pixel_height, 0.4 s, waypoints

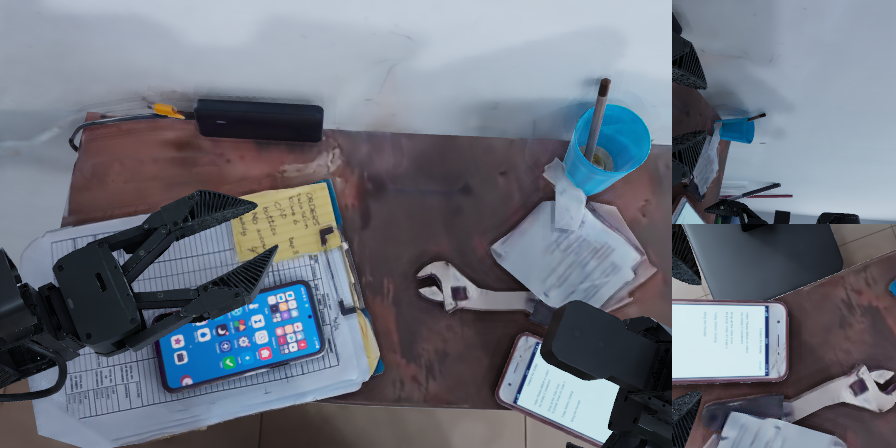R 242 767 73, -16 98 9, 42 -1 91, 91. L -64 617 200, 89 7 45, 45 0 -89, 40. Camera 775, 0 95 32, 100 0 0

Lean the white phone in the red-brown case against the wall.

R581399000501500499460 L260230158500500500500
